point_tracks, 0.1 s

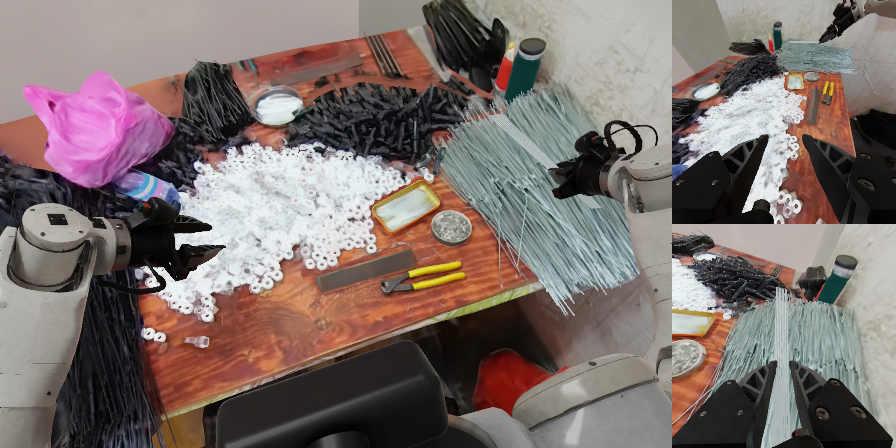R 437 -103 958, -22 -19 96, 84 -53 8, 19. L -213 26 827, 66 -2 75, 56 68 -48, 45. Camera 882, -4 -56 -83
0: (604.1, 178.1, 0.844)
1: (550.6, 177.0, 0.957)
2: (566.5, 166.6, 0.960)
10: (142.0, 242.8, 0.737)
11: (218.6, 253.0, 0.811)
12: (201.9, 226.2, 0.842)

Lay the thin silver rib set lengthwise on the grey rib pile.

0: (624.9, 179.2, 0.854)
1: (578.7, 173.7, 0.970)
2: (590.0, 168.6, 0.970)
10: (141.8, 243.6, 0.738)
11: (218.4, 254.1, 0.812)
12: (201.6, 227.1, 0.843)
